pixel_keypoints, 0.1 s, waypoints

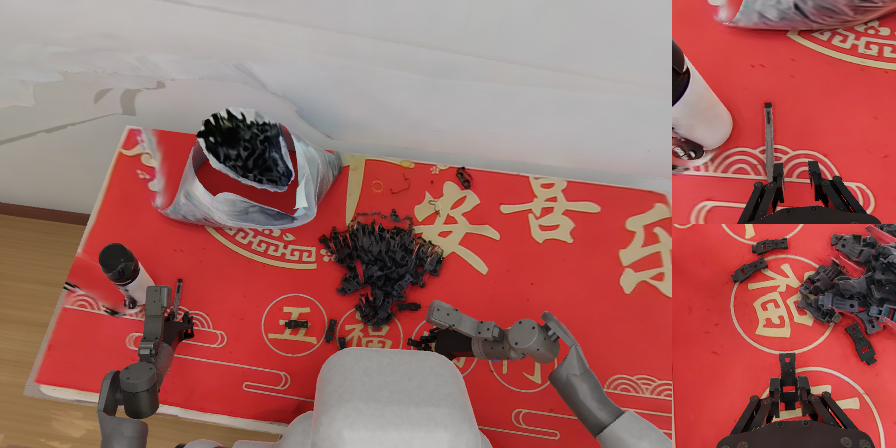R 183 252 1201, -65 17 74, 30 -83 46, 17. L -330 194 1211, 1 -35 94, 100 3 0, 24. Camera 1239, 0 -46 -89

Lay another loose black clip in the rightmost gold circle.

R697655511648688501646675495 L328686497354640497336639497
